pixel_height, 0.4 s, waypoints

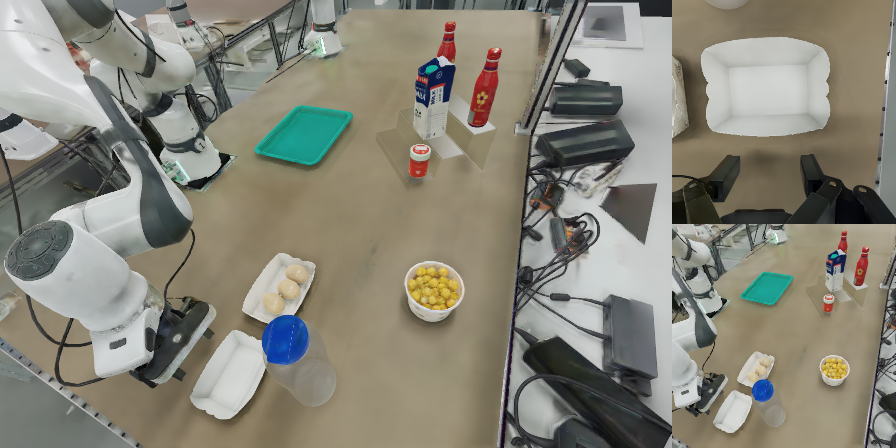R -349 591 192, 0 100 -1, -42 0 -91, 65. Camera 642, -9 76 65, 99 11 0

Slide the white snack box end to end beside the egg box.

R186346099501500500500
